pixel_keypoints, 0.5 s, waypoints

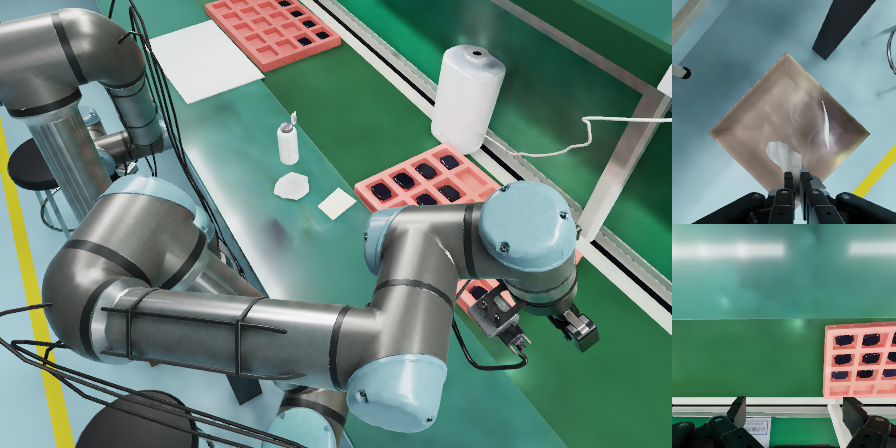R 293 116 670, 42 38 82, -49 -67 56, 87. L -618 -65 1416, -1 63 78, -32 74 -59, 9. Camera 1011, 0 -63 -78

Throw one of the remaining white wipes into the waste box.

R704590500741674498682581502 L275426502288473503292466500
